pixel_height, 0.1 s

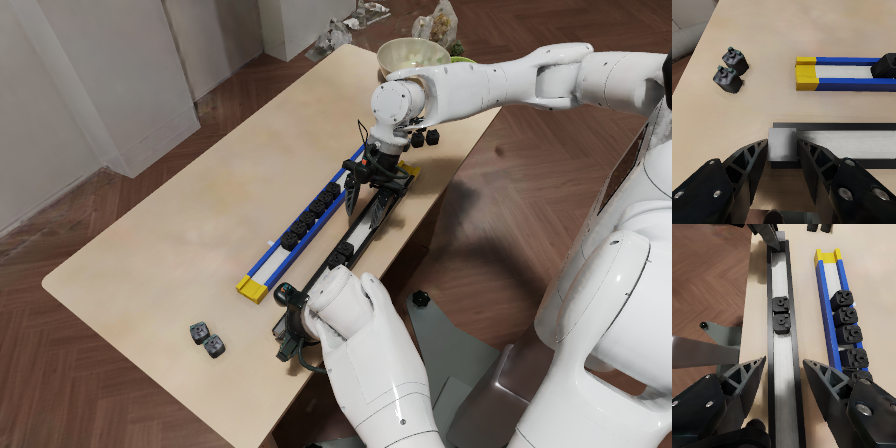R 56 730 593, -25 90 -36, -81 0 58, 50. L -87 765 349, -43 87 26, 53 0 85, 33. Camera 799, 0 78 62, 100 0 0

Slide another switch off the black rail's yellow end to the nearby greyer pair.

R359222071500498500501 L290331034500500500486
